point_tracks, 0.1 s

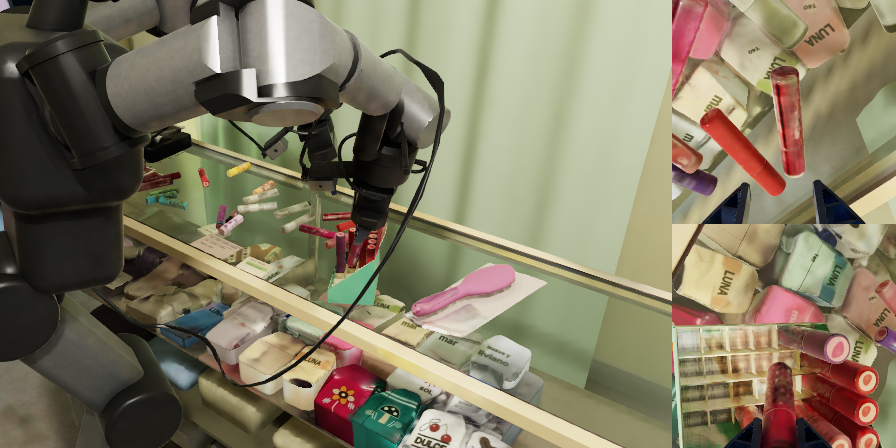R 40 19 1078, -20 63 75, 15 -74 66, 16. L -4 -80 1321, 27 84 46, -4 -47 88, 29. Camera 648, -1 -88 -48
0: (377.5, 187.6, 0.988)
1: (358.7, 243.7, 1.067)
2: (361.4, 227.6, 1.090)
10: (317.8, 131.7, 1.265)
11: (333.7, 180.1, 1.342)
12: (334.7, 190.1, 1.299)

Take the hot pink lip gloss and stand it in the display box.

0: (377.0, 190.5, 0.991)
1: (358.6, 242.5, 1.075)
2: (360.1, 233.5, 1.088)
10: (318.5, 133.9, 1.266)
11: (333.2, 182.1, 1.345)
12: (334.6, 192.3, 1.301)
